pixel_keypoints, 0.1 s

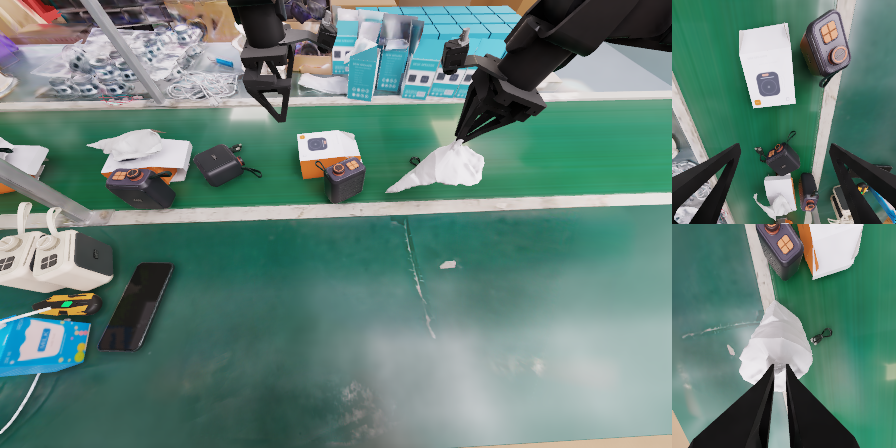R 215 -152 359, -24 46 85, 14 -85 50, 12. L -100 -235 400, 5 48 88, 3 88 -48, 99. Base. Camera 425, 0 -50 -87

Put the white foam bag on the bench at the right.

R711255465632382485630371468 L434198540452347543455292525 B500500500
